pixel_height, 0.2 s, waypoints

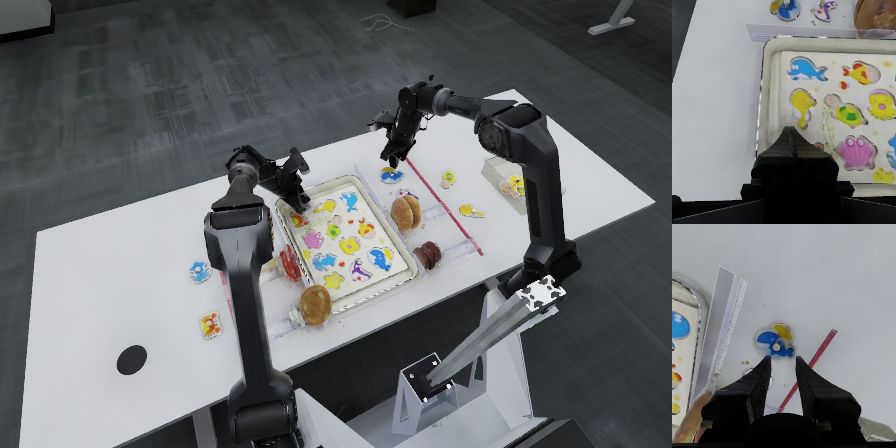R 175 688 705, 2 100 0, 65 -1 76, 31. L -84 704 577, 50 84 23, 45 -2 -89, 0. Camera 748, 0 82 57, 100 0 0

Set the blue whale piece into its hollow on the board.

R392163050498500501501 L305198043500499501500
